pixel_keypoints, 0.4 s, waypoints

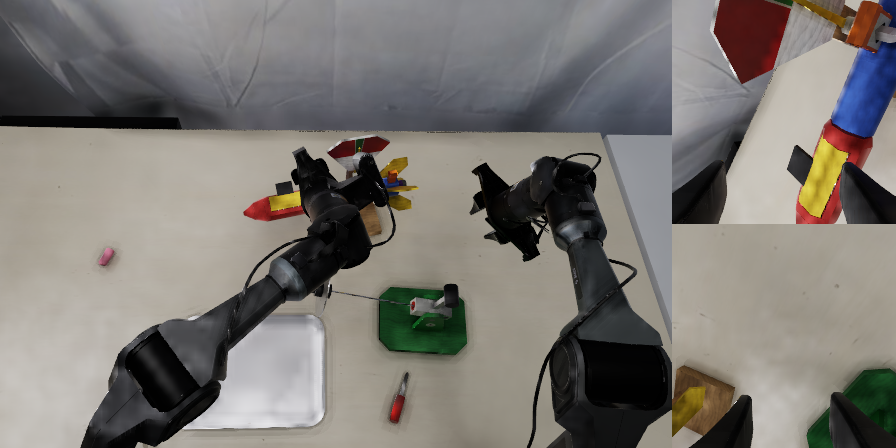R 253 -5 870, -17 22 96, 46 88 -12, 40. L -33 -63 838, -20 -36 91, 39 83 41, 58. Camera 926, 4 -48 -88

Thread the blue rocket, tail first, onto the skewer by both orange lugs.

R690544563647550555656602540 L523522561506492545503437538
